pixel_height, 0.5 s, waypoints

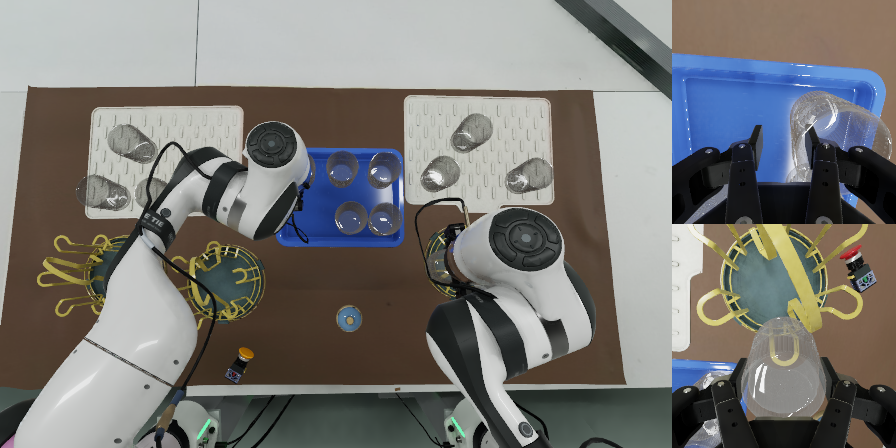R 252 668 -9, 16 98 -8, 10 -10 -99, 69. L -80 772 181, 0 100 6, -7 -6 100, 41. Camera 856, 2 99 12, 100 -2 0

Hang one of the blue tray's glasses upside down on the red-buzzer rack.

R447267142509498517466 L300184080502501501496
